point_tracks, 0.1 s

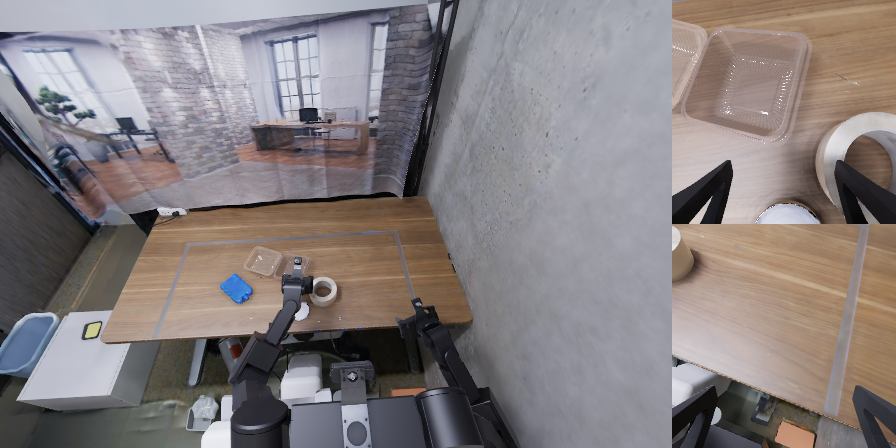R 271 334 1078, -27 -12 95, 92 -33 22, 98. L -149 233 1194, -1 4 100, 100 6 1, 74. Camera 1156, -1 -66 -75
0: (428.4, 330.2, 0.964)
1: (395.7, 321.5, 1.066)
2: (423.4, 308.6, 1.091)
10: (295.5, 286.5, 1.074)
11: (310.8, 282.1, 1.194)
12: (287.7, 280.8, 1.194)

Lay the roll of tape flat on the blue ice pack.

0: (428.4, 330.2, 0.964)
1: (395.4, 321.6, 1.065)
2: (423.6, 308.5, 1.092)
10: (310.9, 285.2, 1.067)
11: (328.3, 284.7, 1.179)
12: (305.8, 279.8, 1.192)
